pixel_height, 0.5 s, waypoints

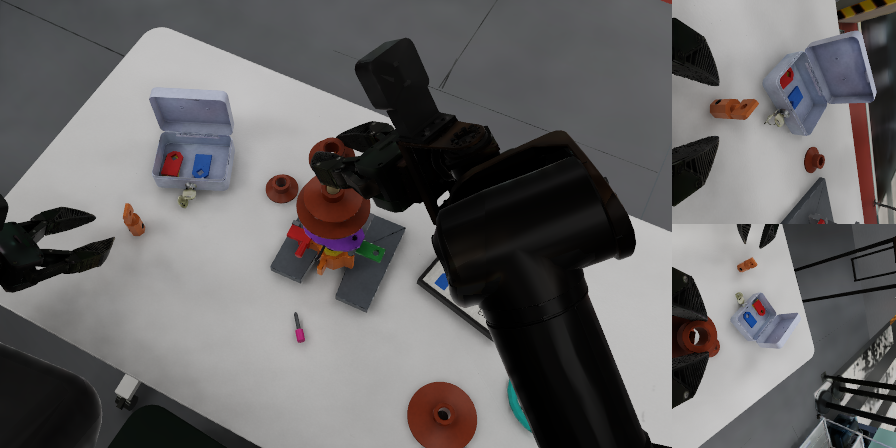R -4 631 421, -51 65 57, 75 0 66, 30. L -360 886 443, 59 57 57, 70 0 -72, 49. Camera 954, 0 89 46, 100 0 0

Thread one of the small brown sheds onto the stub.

R334164292500500500487 L101231067500500500501
